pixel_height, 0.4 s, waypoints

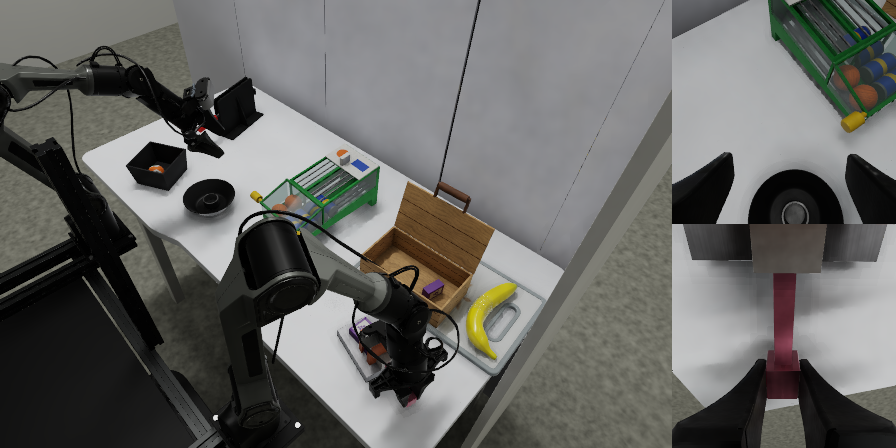R 130 797 344, 8 98 -15, 88 0 47, 20. L -269 645 875, 64 77 9, 14 0 -99, 80. Camera 836, 0 73 69, 100 0 0

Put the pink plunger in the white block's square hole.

R411395040499499501493 L218141191500500500501
